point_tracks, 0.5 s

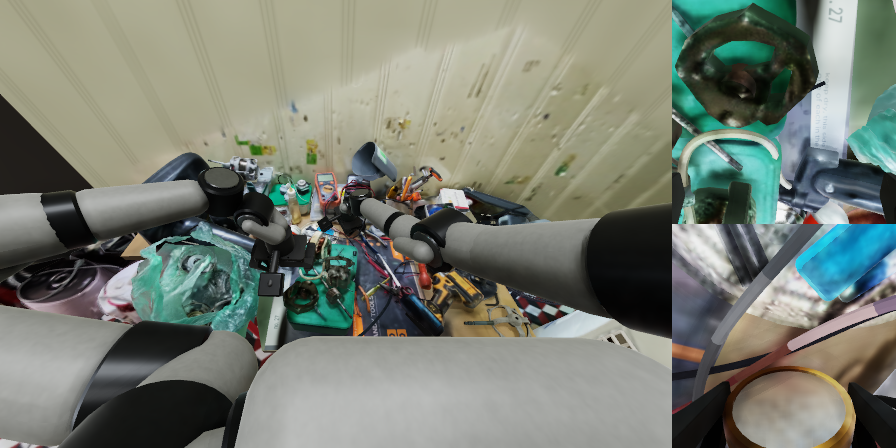R 40 18 826, -1 54 84, -44 -76 48, 53. L -116 107 515, -1 68 73, -100 -2 1, 89. Base. Camera 631, 0 -70 -72
0: (348.3, 210.3, 0.725)
1: (350.8, 236.0, 0.808)
2: (342.1, 221.6, 0.843)
10: (278.4, 236.9, 0.426)
11: (265.2, 267.9, 0.515)
12: (310.5, 269.0, 0.514)
base: (0.000, 0.000, 0.000)

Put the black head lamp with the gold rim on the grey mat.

0: (346.7, 210.1, 0.715)
1: (346.7, 232.6, 0.807)
2: (342.9, 226.4, 0.822)
